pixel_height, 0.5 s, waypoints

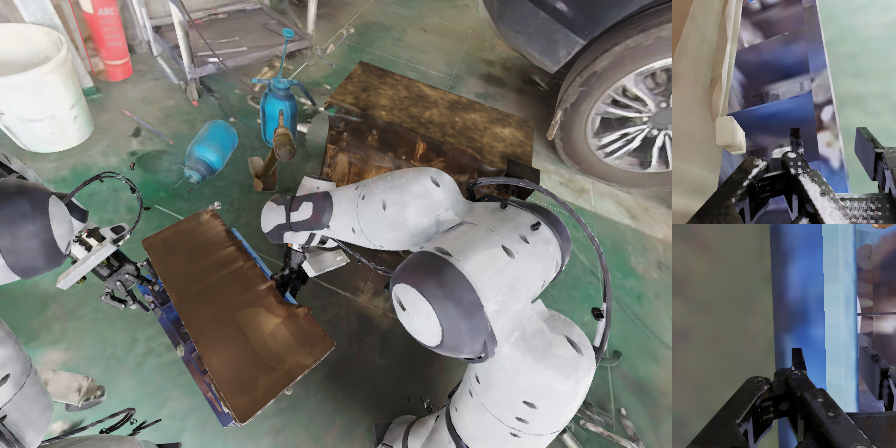R -22 833 354, -17 84 -51, -66 -48 -58, 44. L -349 829 323, 69 57 -44, -70 37 -61, 44. Camera 920, 11 80 59, 99 -14 0

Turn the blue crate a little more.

R286299086500500500496 L154303087500500500496
